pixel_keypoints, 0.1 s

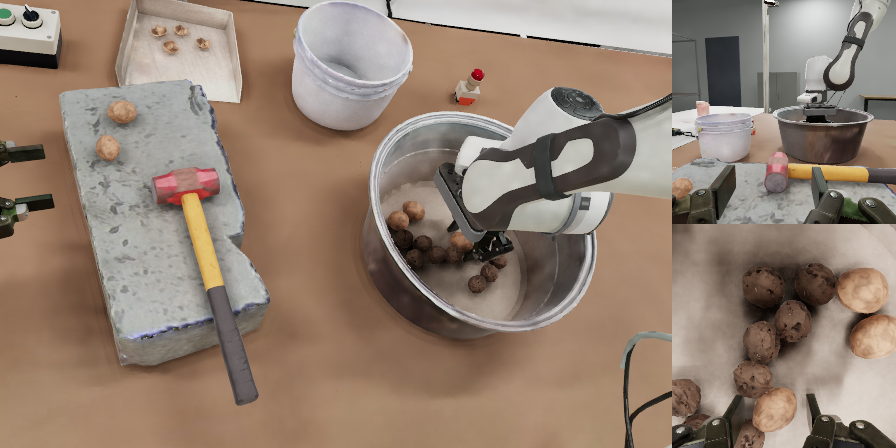R 212 30 1049, -25 51 82, -39 -83 40, 55. L -339 -55 718, 91 -17 39, 34 84 -41, 66. Camera 847, 25 -50 -83

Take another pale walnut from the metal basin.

R657470500634553501614501499 L114453500214477499204384501
